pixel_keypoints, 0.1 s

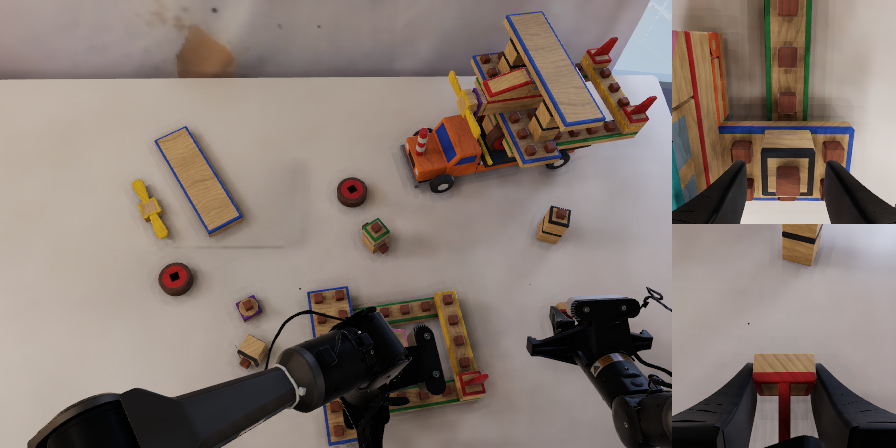R 342 134 843, -4 -38 92, 100 -5 2, 31. L 32 225 749, 0 47 88, 14 87 -47, 45. Camera 845, 0 -48 -88

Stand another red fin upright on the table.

R775699448725632458739628457 L506681440517757450502678452
